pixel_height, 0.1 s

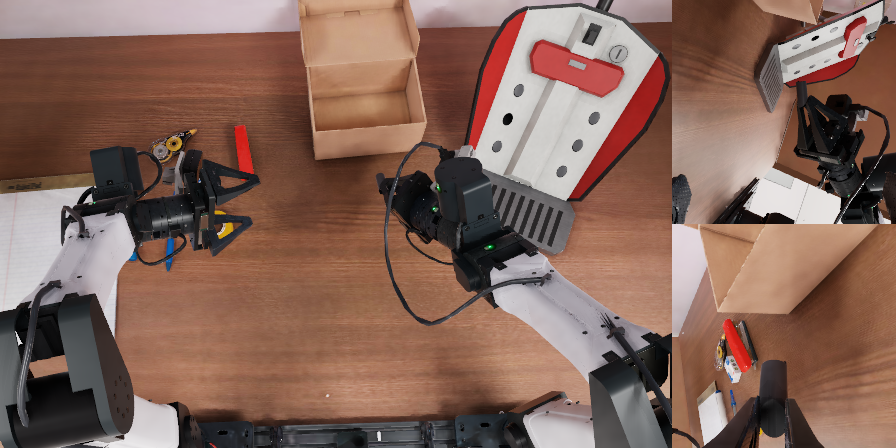R 79 778 346, -52 58 63, 55 79 -27, 13. L -129 754 313, 90 31 30, 22 -93 31, 93. Camera 913, 0 94 35, 100 0 0

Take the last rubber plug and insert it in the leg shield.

R418174145510509473487 L249209153499500498501
